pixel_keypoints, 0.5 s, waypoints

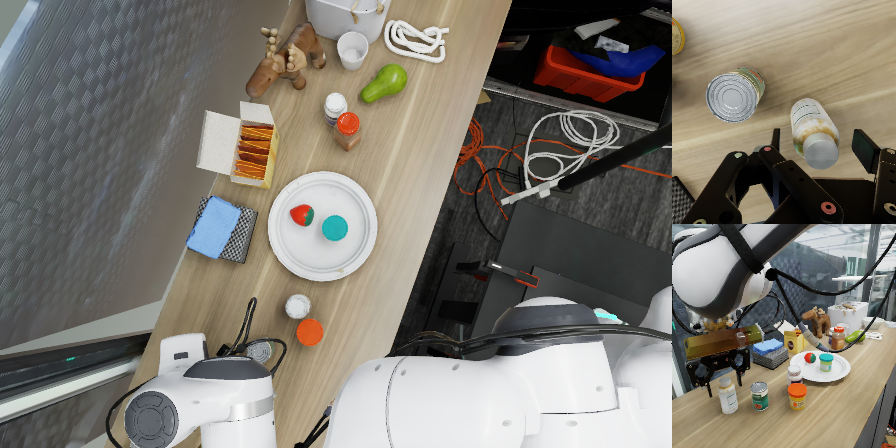R -219 277 946, 0 13 99, -60 79 -11, 71. Camera 1040, -1 -13 -99

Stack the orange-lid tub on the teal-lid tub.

R381750408415701420381759421
